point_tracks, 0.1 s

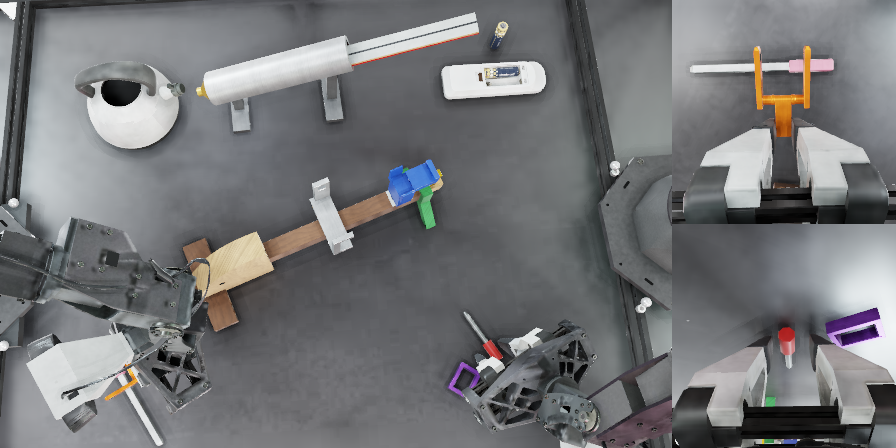R 199 164 752, -25 -11 96, -84 52 -16, 29. L -220 153 691, -36 40 84, -55 -82 16, 11. Camera 782, 0 -26 -97
0: (550.3, 389.5, 0.636)
1: (509.2, 343.2, 0.755)
2: (478.2, 364.7, 0.748)
10: (157.1, 330.2, 0.590)
11: (139.1, 344.9, 0.693)
12: (152.7, 368.0, 0.688)

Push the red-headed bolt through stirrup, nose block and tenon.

0: (550.5, 388.9, 0.637)
1: (500.5, 349.1, 0.754)
2: (487.9, 357.8, 0.751)
10: (156.8, 329.9, 0.590)
11: (141.4, 349.0, 0.692)
12: (150.1, 363.7, 0.689)
